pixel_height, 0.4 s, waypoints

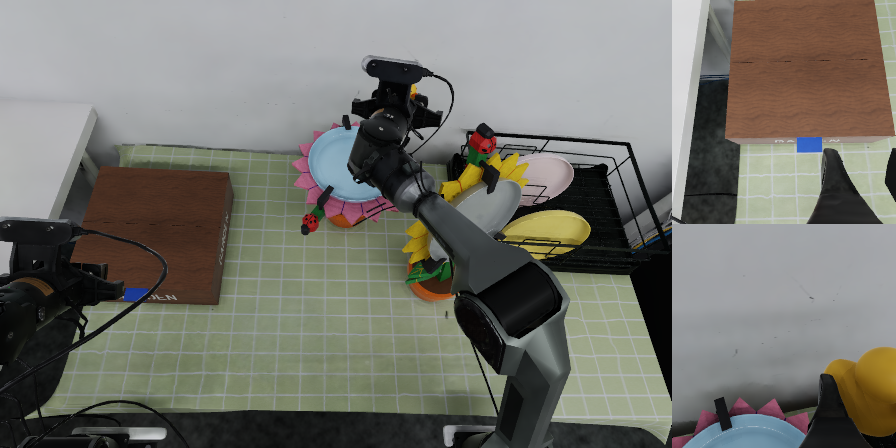R 159 543 542, 32 42 85, 95 -15 -28, 39. L -302 592 227, -1 81 58, 100 4 -3, 29. Camera 893, 7 88 47, 100 -8 0

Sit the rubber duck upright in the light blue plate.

R364134251491502516495 L088272300500500500501
